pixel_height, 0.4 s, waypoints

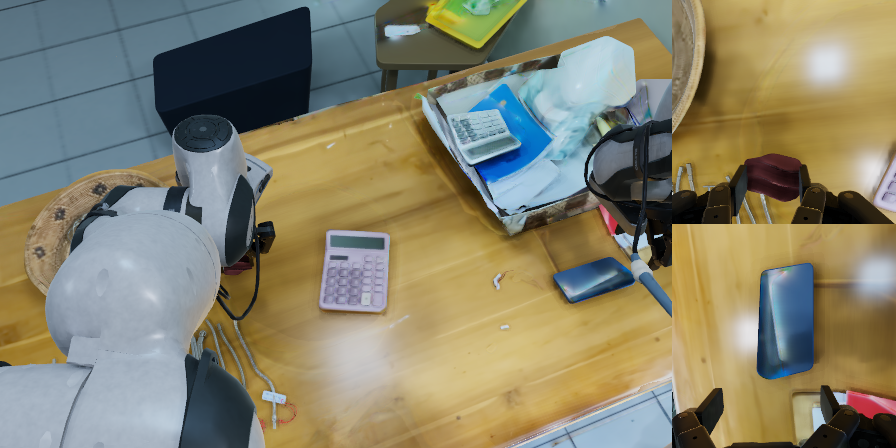R 509 947 502, 8 98 -20, -29 22 93, 84. L -166 937 475, -3 100 2, 97 2 23, 47. Camera 1039, 0 86 51, 100 0 0

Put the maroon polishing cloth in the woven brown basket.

R636250093 L175226100498496497485
